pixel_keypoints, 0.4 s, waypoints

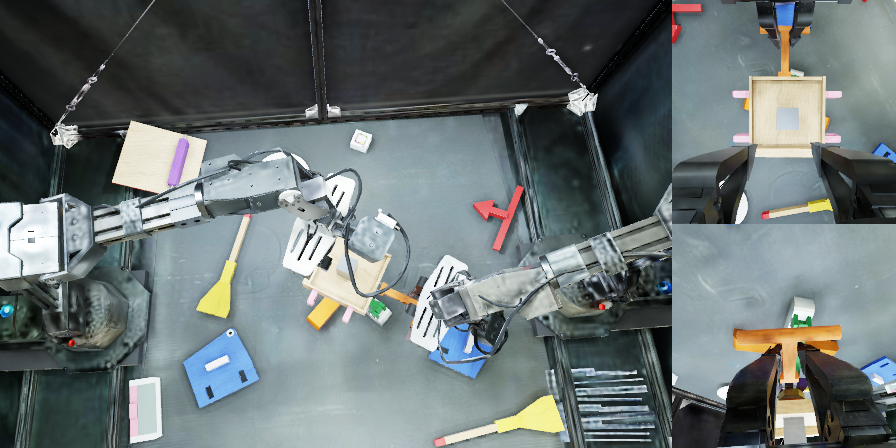R 134 139 858, -22 19 96, -44 86 -27, 12. L -2 37 759, 27 42 87, -43 86 -28, 49. Camera 981, -1 -32 -95

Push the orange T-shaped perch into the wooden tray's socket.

R603611500576609498572623502 L489516572500588562518530563
